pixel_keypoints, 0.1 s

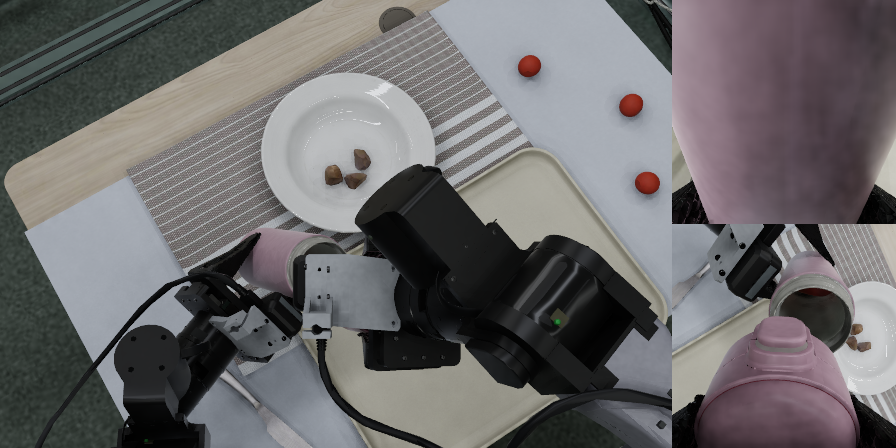R 33 61 719, -38 5 92, 2 -100 6, 65. L -66 42 883, 55 -71 43, 64 69 32, 64. Camera 956, 0 -36 -93

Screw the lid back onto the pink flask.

R596601494521617496524540488 L366694500460595498414523502
